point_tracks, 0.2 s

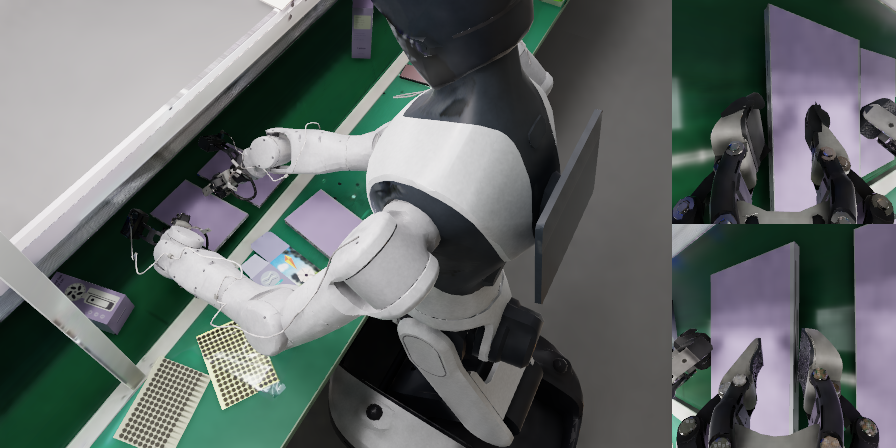R -341 -89 1392, -77 36 52, 46 -26 85, 32. L -411 5 1331, -31 -24 92, 44 -89 -8, 33. Camera 1148, 0 -56 -83
0: (240.1, 172.9, 1.330)
1: (203.6, 193.0, 1.370)
2: (216.3, 189.2, 1.414)
10: (178.1, 238.2, 1.220)
11: (181.3, 216.9, 1.328)
12: (172.8, 235.0, 1.333)

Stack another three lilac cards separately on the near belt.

0: (237.8, 176.1, 1.332)
1: (201.3, 196.3, 1.371)
2: (213.7, 192.6, 1.415)
10: (178.8, 237.8, 1.230)
11: (182.2, 216.5, 1.338)
12: (173.9, 234.1, 1.343)
